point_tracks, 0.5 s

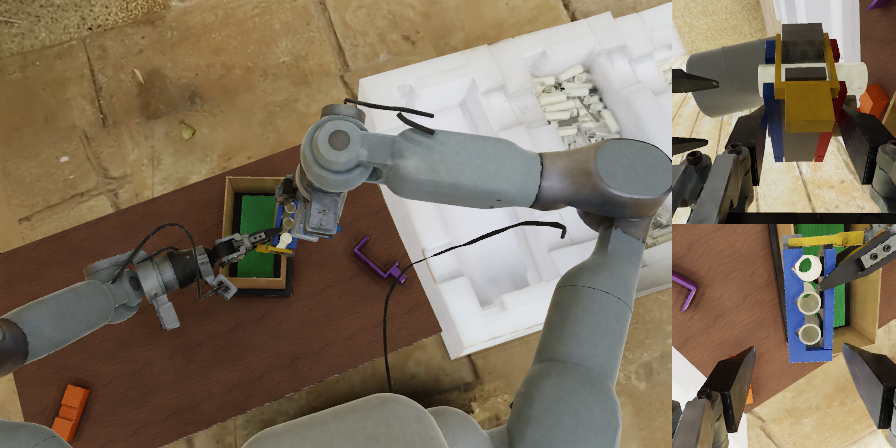R -58 -30 1098, -21 19 96, -97 -17 -18, 58. L -110 17 1162, 89 -34 29, -23 20 95, 44. Camera 1447, 0 -30 -95
0: (314.5, 189.1, 0.983)
1: (324.4, 210.2, 1.105)
2: (279.2, 202.0, 1.091)
10: (211.1, 257.4, 1.128)
11: (272.1, 236.7, 1.193)
12: (277.1, 230.2, 1.132)

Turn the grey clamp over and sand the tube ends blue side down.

0: (309.2, 191.6, 1.007)
1: (318.8, 211.4, 1.130)
2: (275.2, 203.8, 1.115)
10: (213.7, 255.9, 1.128)
11: (276.4, 233.1, 1.171)
12: (277.9, 231.1, 1.152)
